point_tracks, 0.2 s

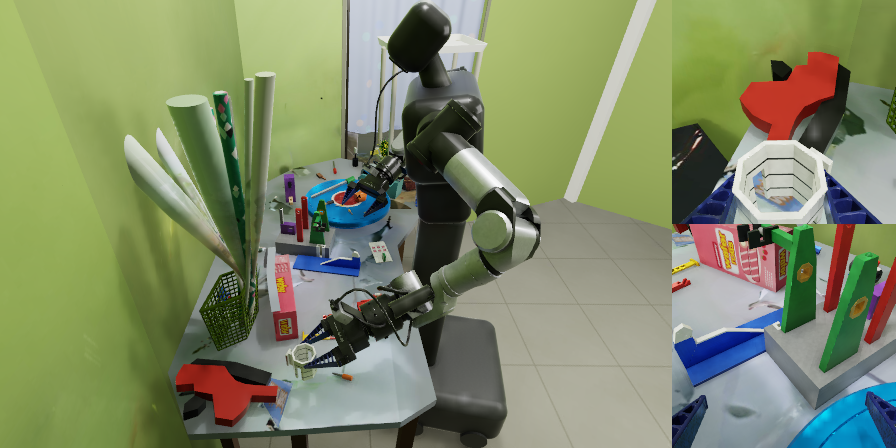R 64 -56 1419, -65 68 -33, -72 -41 56, 103. L -71 296 902, -91 40 -9, -32 -57 76, 52. Camera 886, 0 -82 -57
0: (375.2, 186.1, 1.459)
1: (367.4, 215.1, 1.385)
2: (341.6, 201.5, 1.454)
10: (353.0, 332.9, 0.913)
11: (300.5, 342.6, 0.930)
12: (308.8, 368.7, 0.875)

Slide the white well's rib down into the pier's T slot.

0: (375.2, 186.1, 1.459)
1: (367.4, 215.2, 1.385)
2: (341.6, 201.5, 1.454)
10: (366.5, 308.9, 0.997)
11: (320.9, 320.7, 1.018)
12: (323.9, 332.0, 1.000)
